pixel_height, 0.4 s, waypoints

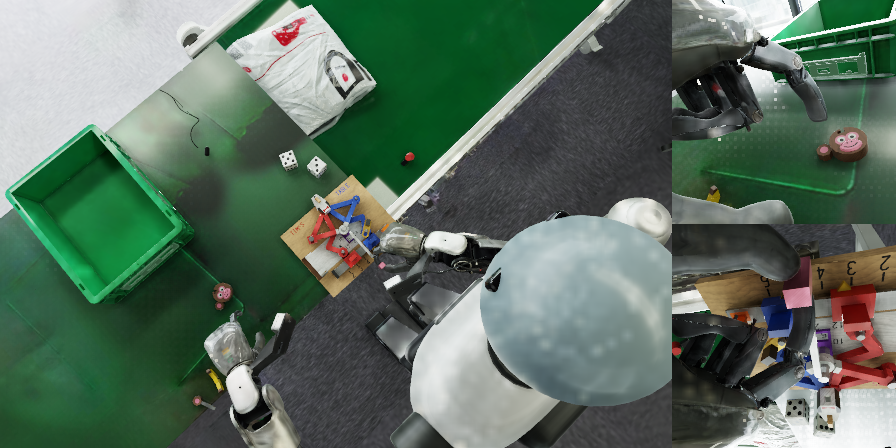R 111 1143 103, -38 87 -32, -82 -15 56, 12, tips 89 106 103, 39 131 130, 15 103 70, -4 109 76, -20 105 68. L -213 1088 -49, 1 97 25, 66 18 -73, 56, tips 98 -97 97, 41 -161 135, 15 -102 70, -3 -112 70, -17 -107 70. Camera 1236, -1 98 18, 100 1 0

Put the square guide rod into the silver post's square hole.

R380267082500500501488t500500500 L250327148500500500504t500500500m500500500
